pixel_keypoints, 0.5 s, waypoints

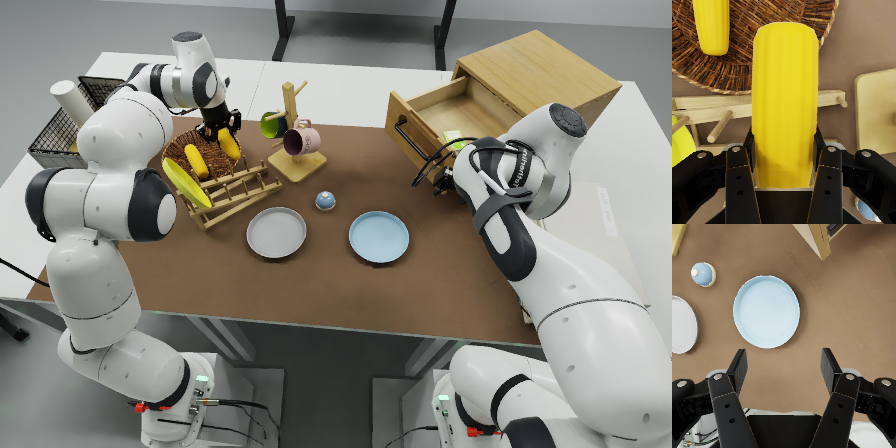R 272 -67 878, -26 26 93, 93 31 17, 68. L -343 -255 1136, 1 53 85, 83 -48 29, 45. Camera 998, 0 -54 -84

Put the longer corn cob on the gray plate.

R658363496611396500645405497 L399375426410415430403421440
